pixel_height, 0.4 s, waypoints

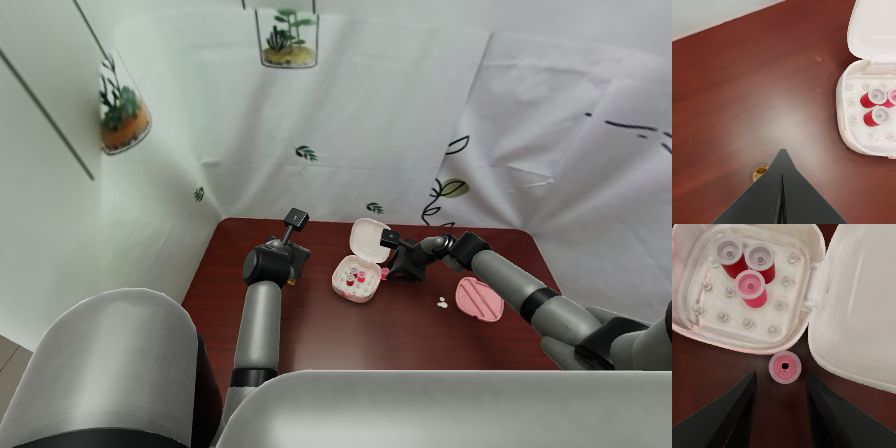R 144 664 463, -57 81 12, 23 2 97, 35. L -90 592 454, 31 76 57, 88 -1 -47, 0. Base. Camera 697, 0 72 69, 100 0 0

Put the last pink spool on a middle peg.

R388272028501501500499 L300258104500500499500 B500500500
